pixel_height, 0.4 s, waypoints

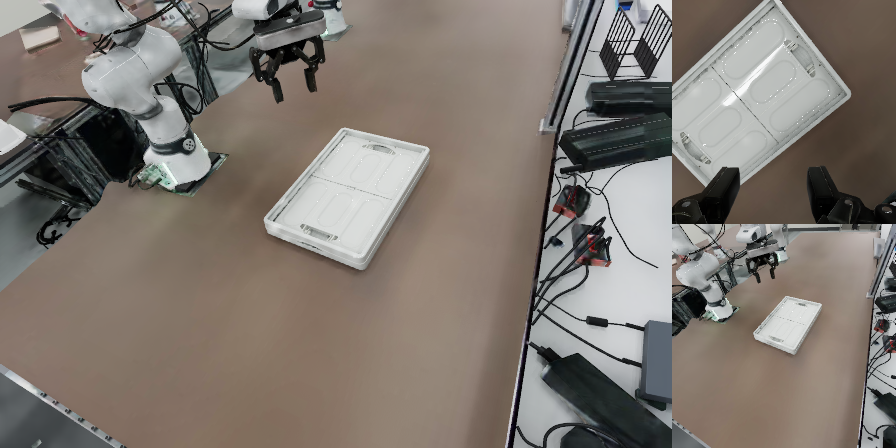R -136 420 750, -1 100 3, -93 0 -37, 55. Camera 744, -9 75 66, 99 12 0

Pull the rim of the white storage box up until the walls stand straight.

R297119239498546500495
